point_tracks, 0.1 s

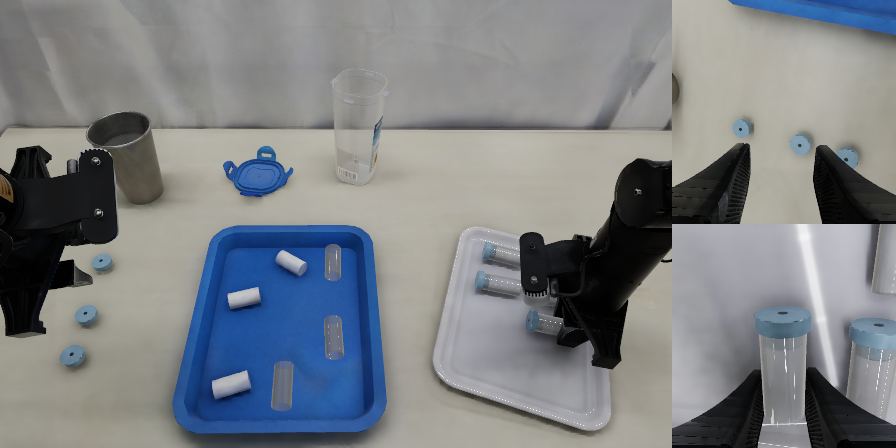R 278 125 551, -2 69 72, 22 -70 68, 22. L -256 34 451, 0 33 94, 18 93 -33, 36. Camera 506, 1 -68 -73
0: (612.7, 265.3, 0.464)
1: (568.8, 342.8, 0.537)
2: (564.6, 313.2, 0.565)
10: (-11.0, 215.8, 0.338)
11: (75.8, 286.0, 0.442)
12: (76.3, 231.4, 0.460)

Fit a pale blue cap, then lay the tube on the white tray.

0: (612.7, 265.3, 0.464)
1: (567.7, 334.8, 0.544)
2: (565.7, 320.6, 0.558)
10: (-11.5, 215.7, 0.337)
11: (75.4, 285.9, 0.441)
12: (75.9, 231.6, 0.459)
